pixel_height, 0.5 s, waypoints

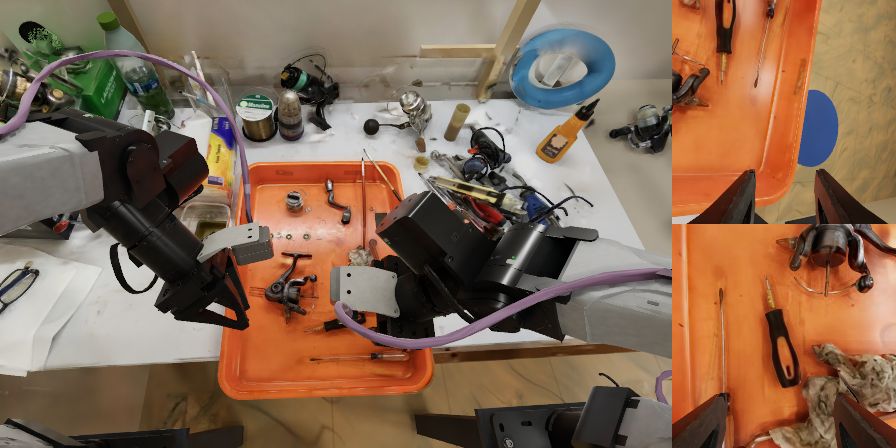R 61 478 117, -46 89 2, 1 -2 100, 54. L -109 427 104, 56 71 -43, 19 -62 -76, 30. Camera 567, 2 88 47, 100 -3 0

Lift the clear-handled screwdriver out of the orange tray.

R387351050498496485475 L239311139502501501501
